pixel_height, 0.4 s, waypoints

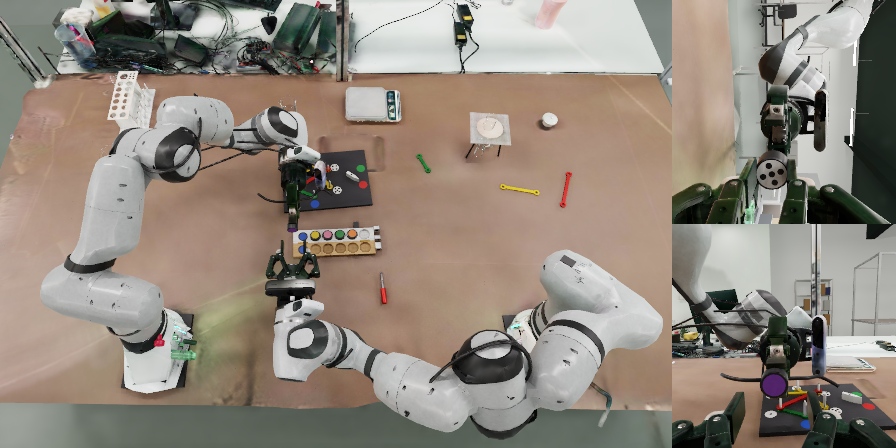R -118 1117 507, -3 0 100, 100 -1 3, 56. L -121 1115 573, 3 1 -100, 0 -100 -1, 29. Camera 1286, 0 89 45, 100 0 0

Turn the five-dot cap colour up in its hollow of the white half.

R294244169500500500499 L294222170500501500472
